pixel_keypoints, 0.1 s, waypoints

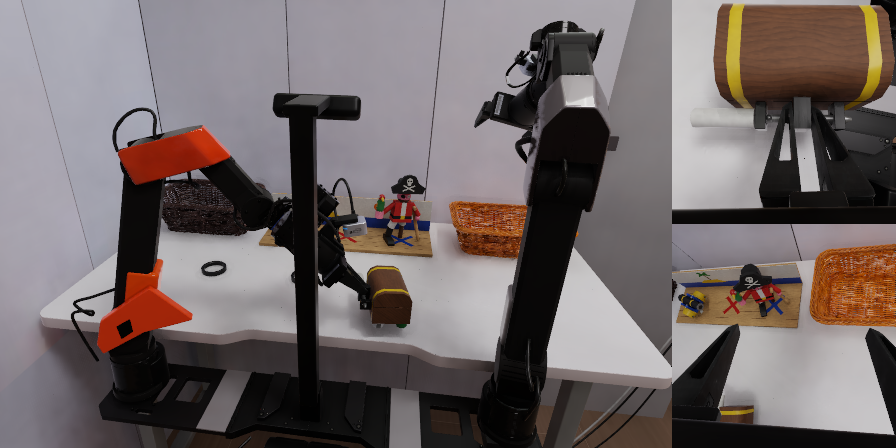R 325 -185 828, -9 17 98, 96 26 4, 94. L 50 121 809, 74 62 27, 6 33 -94, 12. Camera 520, 1 -91 -41

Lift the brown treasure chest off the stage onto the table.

R698318500637348500692371500 L478550506527607513526600498
